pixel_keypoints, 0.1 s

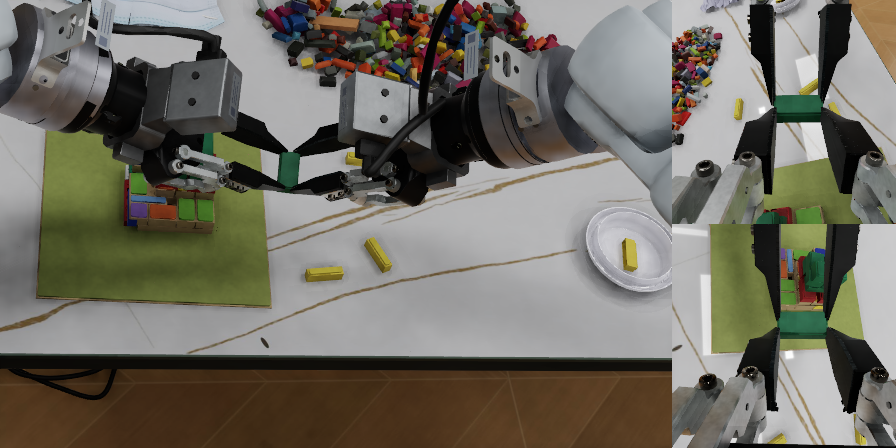R -26 -42 967, -76 17 62, 7 -94 34, 31. L -49 -45 964, 71 28 64, -7 94 -33, 30. Camera 854, 23 -58 -78

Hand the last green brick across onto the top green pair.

R590372500466457502470385498 L316338500437451502441379499
